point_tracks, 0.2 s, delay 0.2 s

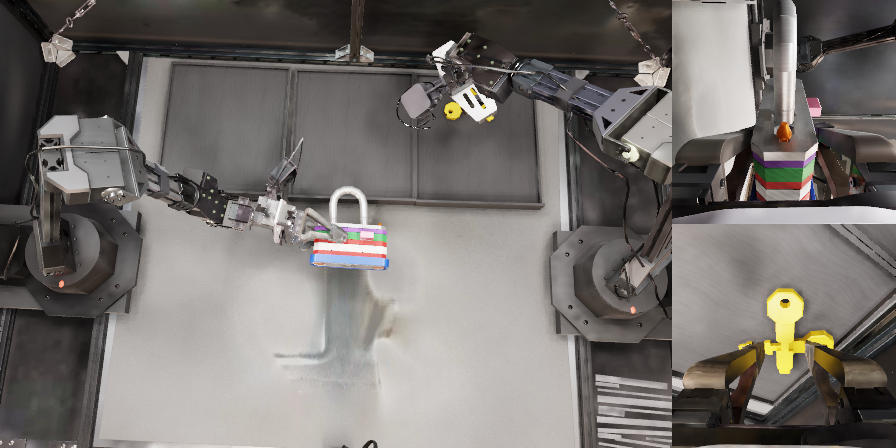R 245 -236 1100, 21 11 97, -49 -85 20, 34. L 7 27 977, 97 23 -3, 2 -25 -97, 38. Camera 1061, 0 -23 -97
0: (466.8, 75.4, 0.983)
1: (474.1, 109.8, 1.094)
2: (458.8, 86.9, 1.105)
10: (270.5, 223.9, 0.981)
11: (340.7, 236.1, 0.949)
12: (339.6, 243.8, 1.005)

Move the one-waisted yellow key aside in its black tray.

0: (466.4, 77.3, 0.988)
1: (473.8, 111.4, 1.099)
2: (458.4, 88.4, 1.110)
10: (270.9, 223.4, 0.979)
11: (340.9, 237.9, 0.965)
12: (340.6, 240.5, 0.984)
